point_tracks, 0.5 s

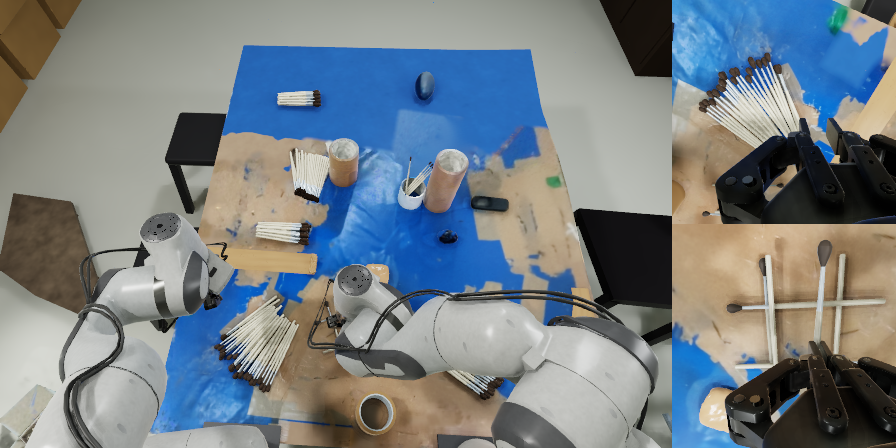R 39 272 1073, 1 48 88, -96 24 -12, 6. L -297 172 974, 1 49 87, -31 -83 47, 25. Camera 1140, 0 -49 -87
0: (351.5, 311.4, 0.968)
1: (354.8, 322.5, 1.075)
2: (345.8, 325.0, 1.071)
10: (201.0, 275.3, 0.869)
11: (214.6, 285.4, 0.984)
12: (217.6, 301.7, 0.963)

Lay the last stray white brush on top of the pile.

0: (340.4, 315.4, 0.993)
1: (343.7, 326.4, 1.100)
2: (336.9, 328.5, 1.097)
